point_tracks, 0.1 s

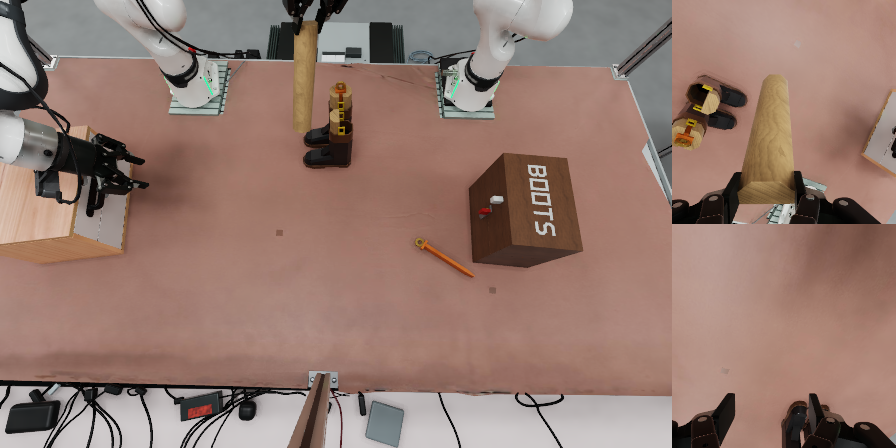R -480 -125 730, 44 11 89, -31 -91 27, 66. L -56 -381 568, -35 31 88, -83 34 -45, 46. Camera 936, 0 -32 -95
0: (84.5, 158.5, 0.624)
1: (145.0, 188.8, 0.719)
2: (140.3, 158.9, 0.742)
10: (327.1, -43.0, 0.462)
11: (291.9, 27.1, 0.553)
12: (321.7, 25.6, 0.583)

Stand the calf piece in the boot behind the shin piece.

0: (84.5, 158.4, 0.624)
1: (144.9, 188.9, 0.719)
2: (140.4, 158.8, 0.742)
10: (341.9, -47.1, 0.460)
11: (312.4, 23.8, 0.558)
12: (321.8, 21.0, 0.571)
